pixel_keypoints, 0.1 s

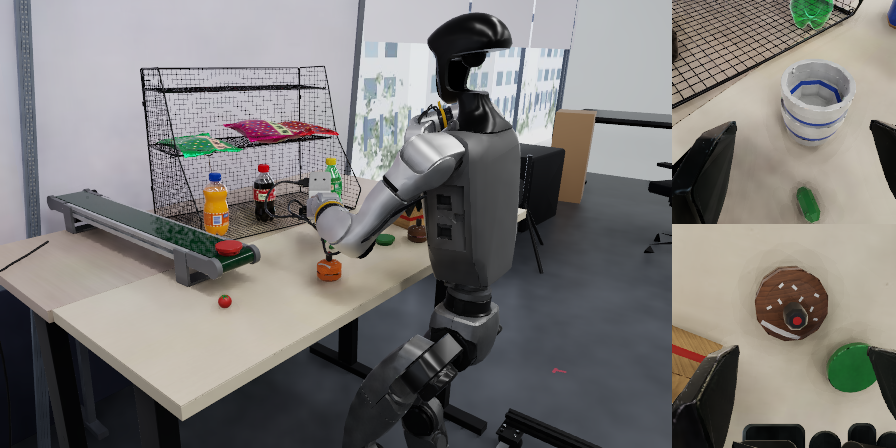R 192 -36 1263, -1 97 22, -45 19 -87, 70. L -36 -25 1252, -1 5 100, 100 0 1, 69. Camera 443, 1 -95 -32

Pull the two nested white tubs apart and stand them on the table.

R570400511578473499555475505 L489490514508494513469494513
